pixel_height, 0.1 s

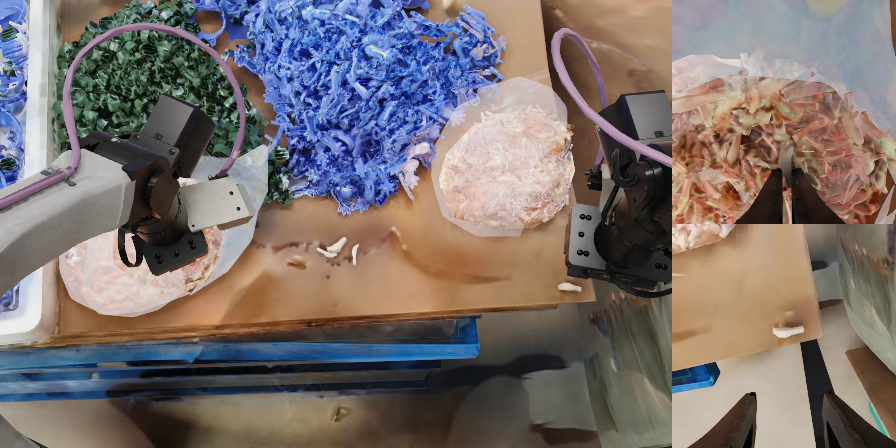R 278 760 238, 0 100 0, 98 0 -18, 33. L -194 825 296, -3 99 11, 43 11 -90, 4. Camera 854, 0 93 36, 100 0 0

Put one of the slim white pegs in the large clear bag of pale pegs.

R593268094500500500499 L180236032502500497496
